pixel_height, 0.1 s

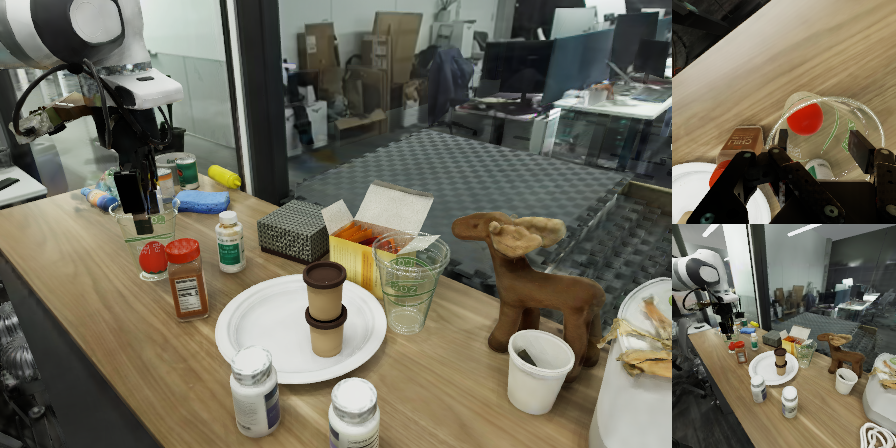R -274 282 595, 0 100 0, -21 0 98, 56. Camera 392, -1 44 90, 100 1 0

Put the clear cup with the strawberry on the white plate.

R145219113500500501501
